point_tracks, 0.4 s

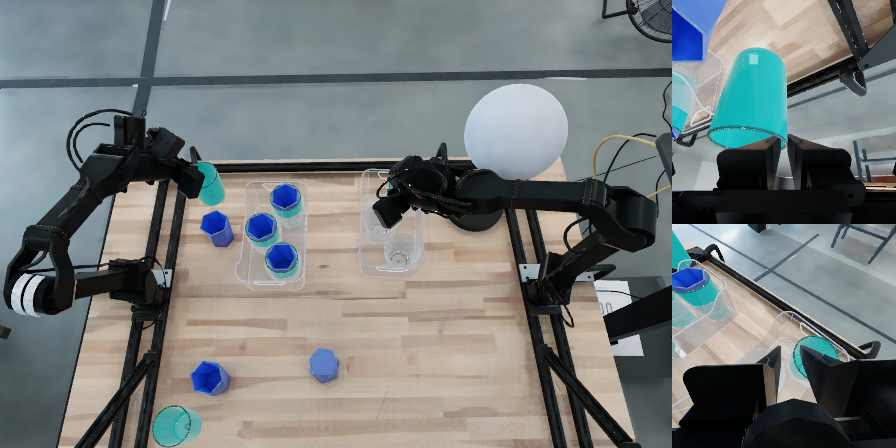R 134 -80 984, -42 -19 89, 76 -61 23, 21. L -340 -134 1020, 44 -14 89, -79 -52 32, 6. Camera 1018, -1 -43 -90
0: (426.2, 196.0, 0.878)
1: (387.8, 194.4, 0.979)
2: (400.8, 183.9, 0.989)
10: (151.0, 168.5, 0.913)
11: (189.1, 164.9, 1.024)
12: (196.5, 170.0, 1.016)

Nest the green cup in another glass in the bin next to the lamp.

0: (425.1, 192.6, 0.838)
1: (380.7, 197.4, 0.933)
2: (394.1, 182.2, 0.947)
10: (151.4, 160.1, 0.855)
11: (194.0, 158.9, 0.964)
12: (199.8, 163.4, 0.957)
